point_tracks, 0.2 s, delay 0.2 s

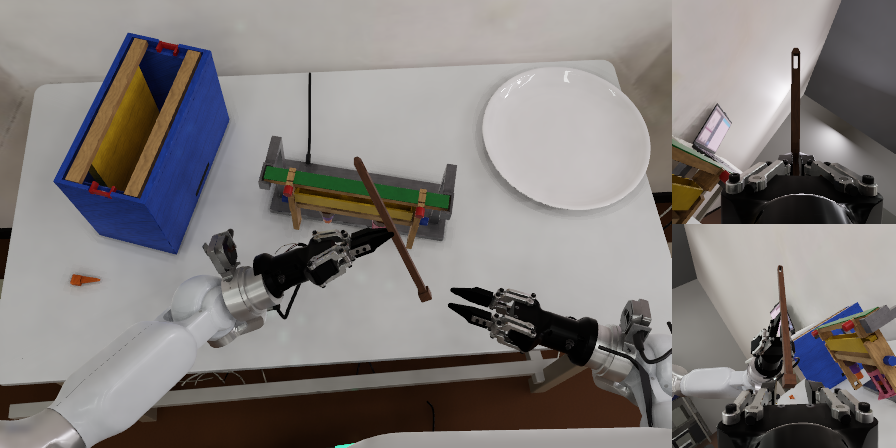R 172 107 916, -95 -31 8, 25 -54 80, 34. L 69 13 873, 90 -34 -26, -5 53 -85, 10. Camera 1081, 0 -40 -91
0: (539.6, 326.7, 0.906)
1: (455.4, 311.9, 0.894)
2: (459.1, 287.5, 0.938)
10: (308.0, 262.4, 0.905)
11: (387.2, 239.7, 0.861)
12: (386.8, 227.9, 0.886)

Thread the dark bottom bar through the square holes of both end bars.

0: (534.3, 317.5, 0.919)
1: (452.3, 309.5, 0.899)
2: (452.5, 284.7, 0.943)
10: (301.8, 259.0, 0.911)
11: (378.1, 234.1, 0.864)
12: (378.6, 225.8, 0.880)
